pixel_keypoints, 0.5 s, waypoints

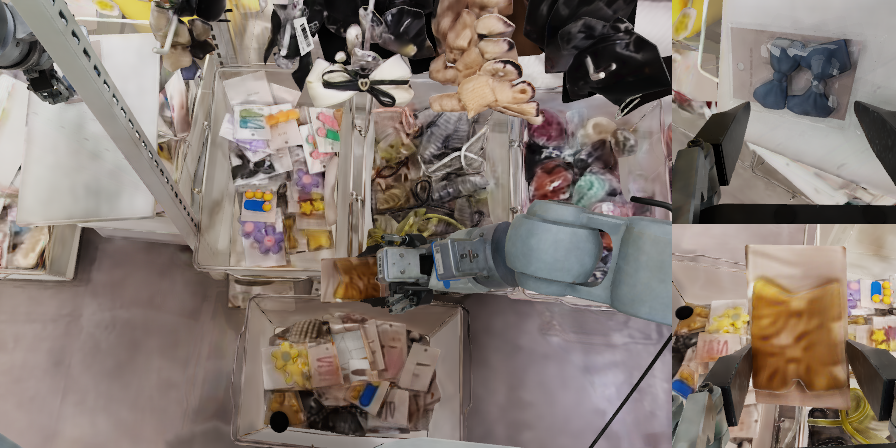R 39 77 872, -64 17 75, -9 -98 15, 60. L -405 -227 924, -5 -4 100, 25 97 6, 67. Camera 1082, 0 -34 -94

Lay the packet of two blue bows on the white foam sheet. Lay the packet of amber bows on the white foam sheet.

R591566500529601504526560496 L153458427215446436209379410
